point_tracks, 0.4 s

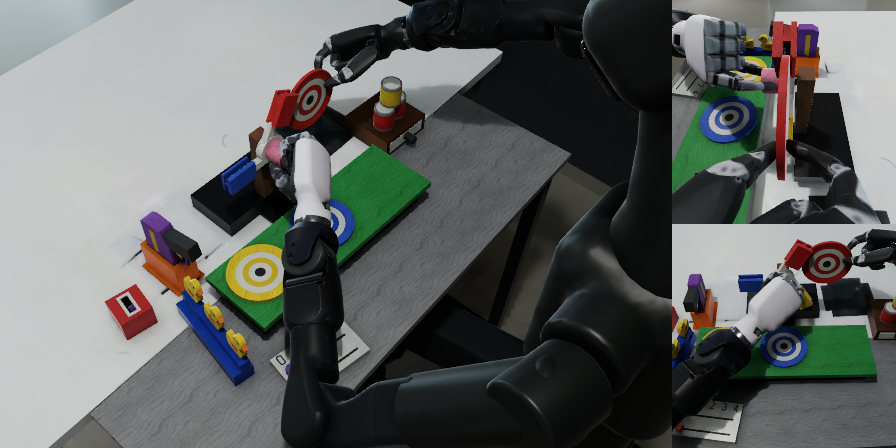R -23 -237 1238, -53 85 0, -77 -49 41, 4, tips 12 105 165, 13 130 182, -2 93 119, -22 96 123, -41 100 123. L -90 -112 1208, -58 -22 79, 52 -84 15, 37, tips 31 103 166, 32 162 174, 30 105 106, 50 108 102, 68 113 99. Camera 1036, 0 -62 -78
0: (359.9, 25.0, 1.238)
1: (327.6, 87.6, 1.233)
2: (316.9, 81.9, 1.243)
3: (0.012, 0.105, 0.165)
4: (0.013, 0.130, 0.182)
5: (-0.002, 0.093, 0.119)
6: (-0.022, 0.096, 0.123)
7: (-0.041, 0.100, 0.123)
10: (322.5, 168.3, 1.114)
11: (291.0, 142.5, 1.212)
12: (272.7, 170.6, 1.204)
13: (0.031, 0.103, 0.166)
14: (0.032, 0.162, 0.174)
15: (0.030, 0.105, 0.106)
16: (0.050, 0.108, 0.102)
17: (0.068, 0.113, 0.099)

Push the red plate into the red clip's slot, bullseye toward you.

0: (353.2, 25.0, 1.220)
1: (320.4, 88.1, 1.213)
2: (311.1, 83.4, 1.221)
3: (0.012, 0.104, 0.165)
10: (322.5, 168.3, 1.114)
11: (286.7, 149.0, 1.210)
12: (277.0, 164.0, 1.206)
